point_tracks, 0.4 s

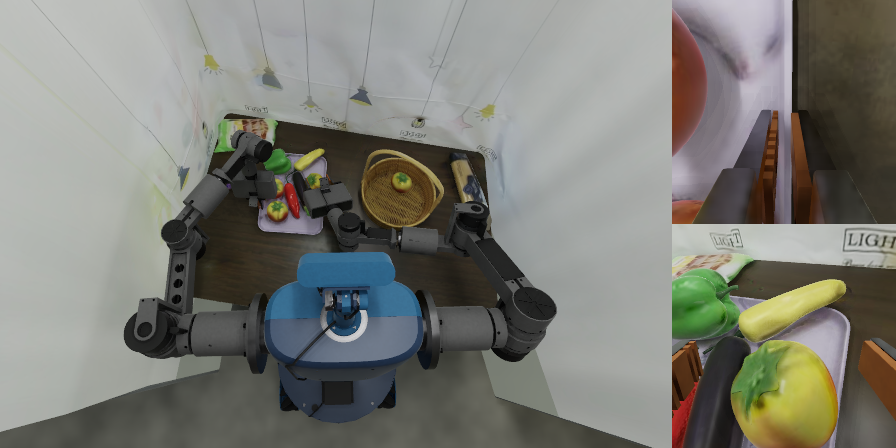R -62 -148 1195, -34 -68 65, 94 -23 24, 68. L -261 -64 1232, 1 58 82, -100 -4 5, 5. Camera 1173, 1 -32 -95
0: (329.1, 203.0, 1.117)
1: (304.7, 182.4, 1.184)
2: (329.9, 177.1, 1.205)
10: (253.0, 182.0, 1.134)
11: (256.5, 205.3, 1.233)
12: (263.7, 205.6, 1.232)

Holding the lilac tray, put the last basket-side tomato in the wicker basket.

0: (328.2, 202.8, 1.139)
1: (304.2, 182.5, 1.205)
2: (329.0, 177.3, 1.227)
10: (252.9, 182.0, 1.135)
11: (257.2, 205.4, 1.233)
12: (262.9, 205.6, 1.232)
